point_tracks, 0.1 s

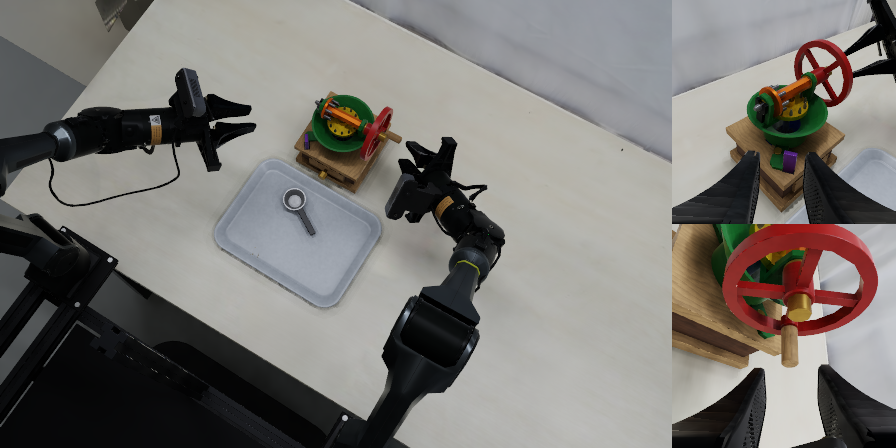R 126 -116 1260, -40 -65 65, 32 -76 -56, 29. L -150 -172 1210, 89 -14 44, 28 91 -29, 26. Camera 1307, 0 -31 -95
0: (445.0, 200.1, 1.182)
1: (404.4, 167.6, 1.274)
2: (415.3, 144.1, 1.246)
10: (172.0, 124.6, 1.158)
11: (247.8, 131.2, 1.204)
12: (240.9, 106.9, 1.217)

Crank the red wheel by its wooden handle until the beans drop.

0: (444.7, 200.7, 1.181)
1: (403.5, 168.4, 1.273)
2: (414.6, 144.5, 1.245)
10: (172.1, 124.7, 1.158)
11: (247.9, 131.4, 1.204)
12: (240.9, 106.9, 1.217)
